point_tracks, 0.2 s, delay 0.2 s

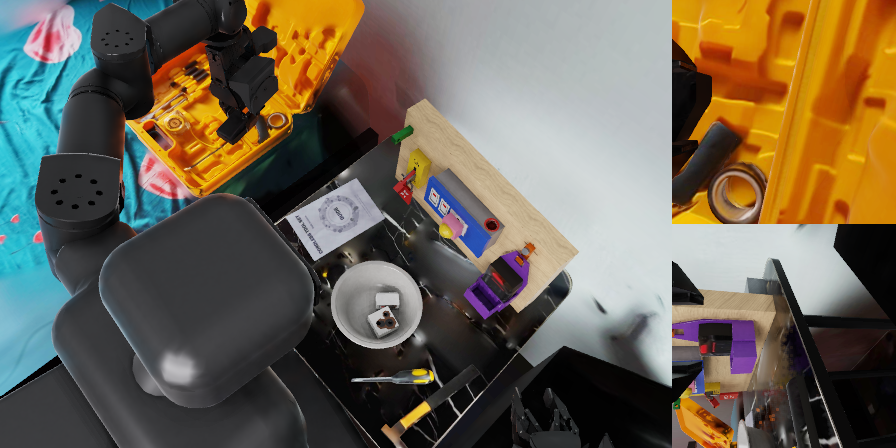R 321 284 926, -1 -62 78, -100 2 0, 42. L -217 -241 1298, -3 49 87, 83 49 -25, 50. Camera 1086, 0 -45 -89
0: (556.1, 468.4, 0.832)
1: (551.9, 397.5, 0.926)
2: (513.9, 398.2, 0.926)
10: (234.7, 81.2, 1.193)
11: (253.4, 125.5, 1.289)
12: (229.1, 111.8, 1.306)

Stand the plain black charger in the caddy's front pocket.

0: (556.1, 468.3, 0.832)
1: (551.7, 397.5, 0.926)
2: (513.8, 398.2, 0.926)
10: (234.3, 81.2, 1.194)
11: (245.3, 121.4, 1.295)
12: (235.6, 116.0, 1.302)
